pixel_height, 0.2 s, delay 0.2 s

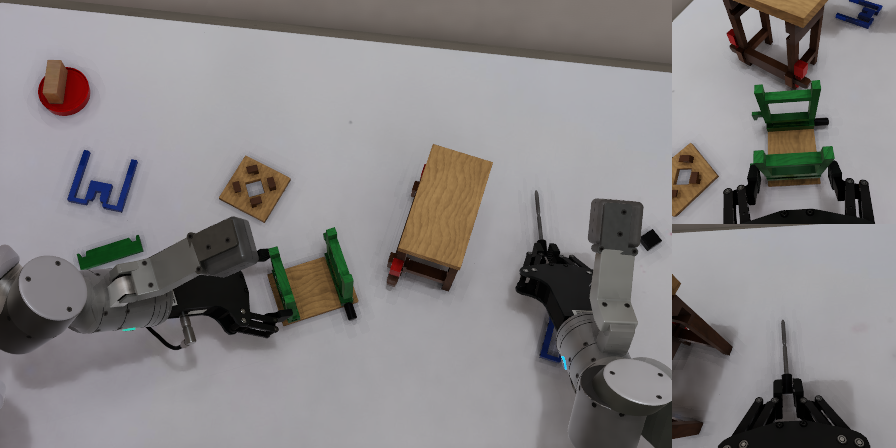R 231 951 307, -7 65 76, 99 10 0, 9. L -69 924 262, 73 64 25, 31 2 -95, 61. Camera 993, 0 94 34, 100 0 0

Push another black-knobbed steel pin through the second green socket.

R487345050500486519491 L271285070500500500459
